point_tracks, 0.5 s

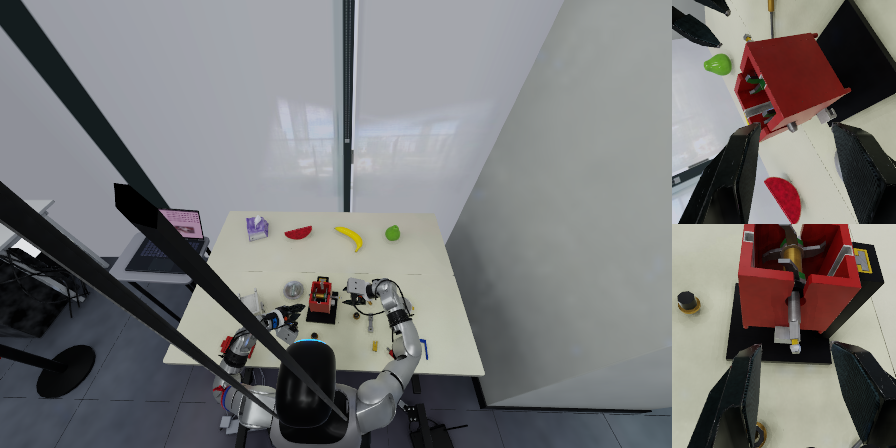R 34 263 927, -79 29 54, 6 -84 54, 41. L -124 302 878, 67 -2 74, -45 78 44, 42. Camera 1005, -3 -67 -74
0: (373.8, 291.0, 0.862)
1: (345.0, 304.3, 0.911)
2: (345.6, 287.7, 0.944)
10: (270.2, 321.7, 0.789)
11: (296.8, 316.6, 0.892)
12: (303.7, 305.4, 0.865)

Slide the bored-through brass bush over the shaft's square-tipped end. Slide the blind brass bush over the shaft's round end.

0: (367.5, 292.0, 0.824)
1: (352.4, 308.8, 0.906)
2: (345.5, 292.5, 0.924)
10: (286.2, 333.7, 0.792)
11: (302.8, 324.3, 0.910)
12: (316.5, 324.1, 0.879)
